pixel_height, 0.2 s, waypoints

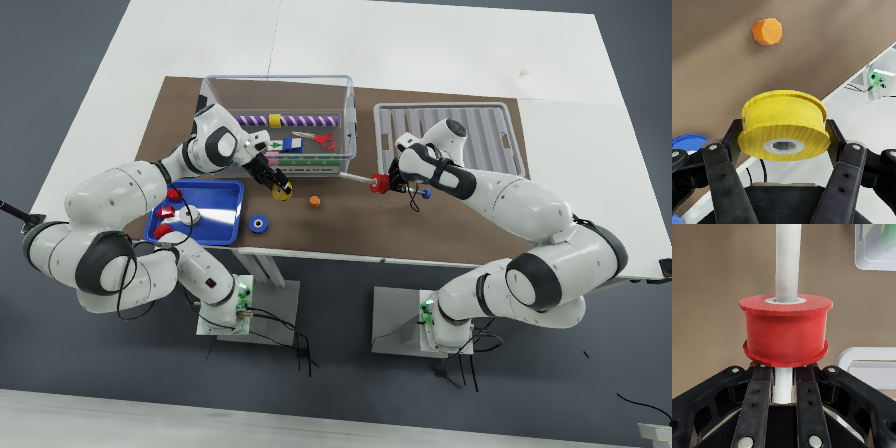R 193 1037 591, -40 92 0, -4 -1 100, 16. L -168 1003 549, 50 82 -26, 73 -57 -38, 70. Camera 1171, 1 92 39, 100 -1 0

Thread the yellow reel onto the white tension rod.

R387185134500500500484 L300181201520530487460
